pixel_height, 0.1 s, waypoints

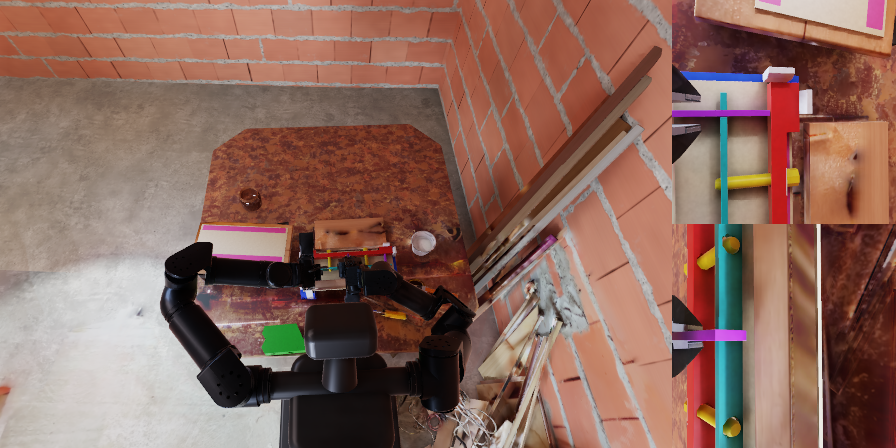R 37 1210 538, -3 77 64, -100 0 -5, 6. L -100 1196 477, -2 94 34, 100 0 5, 17. Camera 1328, -1 87 50, 100 1 0

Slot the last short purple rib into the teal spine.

R349260115500500500494 L311274130500500500501
